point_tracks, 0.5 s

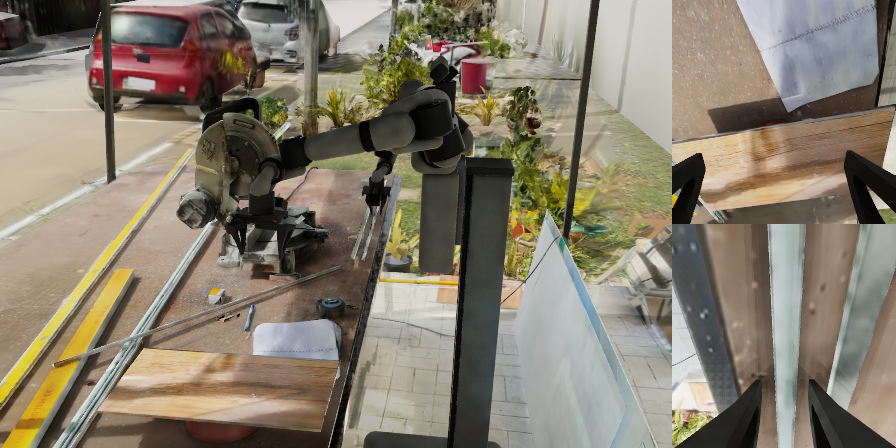R 151 -47 2574, 2 88 47, -99 -5 14, 30. L -164 61 1517, -3 96 26, 96 10 -27, 89. Camera 853, 0 -94 -34
0: (376.8, 182.3, 2.517)
1: (383.0, 211.9, 2.570)
2: (369.8, 211.2, 2.577)
10: (261.8, 198.8, 1.485)
11: (284.8, 254.8, 1.502)
12: (238.8, 249.1, 1.531)

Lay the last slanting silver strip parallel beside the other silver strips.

0: (375.0, 168.7, 2.478)
1: (381.6, 199.3, 2.530)
2: (367.9, 198.6, 2.537)
10: (261.8, 198.8, 1.485)
11: (284.9, 254.8, 1.502)
12: (238.6, 249.1, 1.531)
